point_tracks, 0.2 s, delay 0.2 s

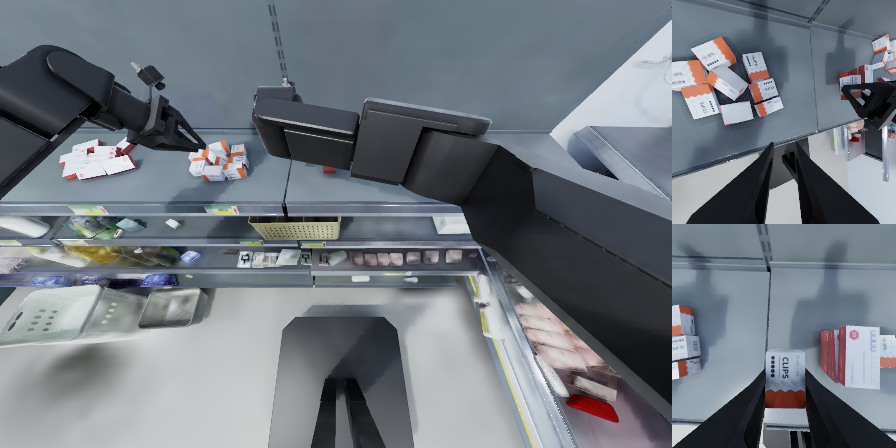R -103 -199 497, -3 3 100, 100 -2 3, 37. L -309 -173 416, 41 16 90, 91 -8 -40, 24. Base. Camera 410, 0 -51 -86
0: (286.4, 123.2, 0.377)
1: (286.1, 148.8, 0.496)
2: (307.7, 148.7, 0.498)
10: (117.3, 106.6, 0.308)
11: (202.5, 143.1, 0.407)
12: (190.4, 148.1, 0.425)
base: (0.000, 0.000, 0.000)

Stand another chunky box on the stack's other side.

0: (293.3, 143.8, 0.422)
1: (292.9, 163.1, 0.541)
2: (311.1, 163.0, 0.542)
10: (117.5, 106.6, 0.308)
11: (202.7, 143.1, 0.407)
12: (190.4, 148.1, 0.425)
base: (0.000, 0.000, 0.001)
